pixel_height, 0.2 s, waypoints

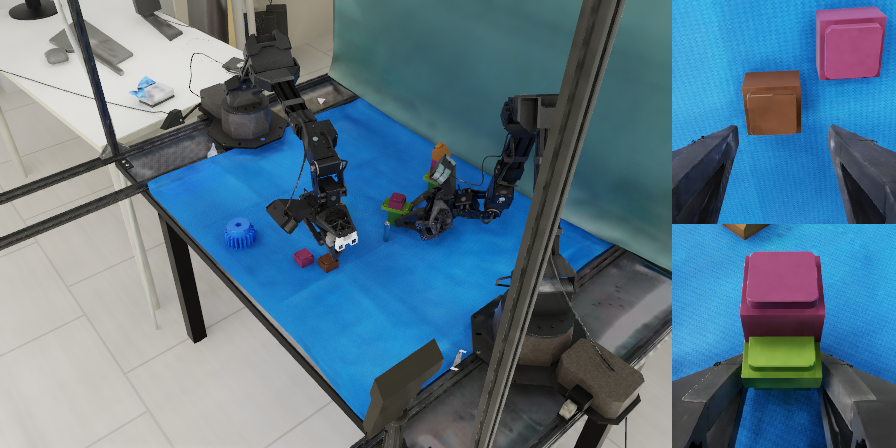R 146 873 1070, -84 42 34, 38 1 93, 31. L -19 846 935, -1 100 1, -54 -1 84, 46. Camera 891, 0 64 77, 100 0 0

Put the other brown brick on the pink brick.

R402216018501501500485 L325249049498500500499
